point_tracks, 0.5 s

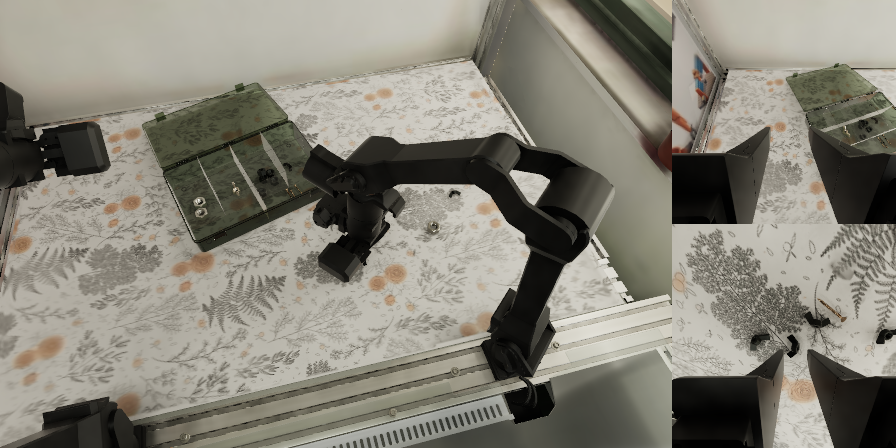R 47 51 775, 1 54 84, 58 -69 44, 21. L -390 -97 578, -16 -25 95, 98 -17 12, 35. Camera 716, 0 -54 -84
0: (365.2, 215.5, 0.673)
1: (355.6, 259.9, 0.766)
2: (368.0, 243.7, 0.784)
10: (-2.2, 163.3, 0.463)
11: (72.2, 150.0, 0.581)
12: (29.5, 156.1, 0.575)

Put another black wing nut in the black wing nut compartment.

0: (364.4, 222.2, 0.690)
1: (355.0, 265.4, 0.782)
2: (367.6, 249.0, 0.800)
10: (-2.2, 163.1, 0.463)
11: (72.1, 150.0, 0.581)
12: (29.6, 156.1, 0.575)
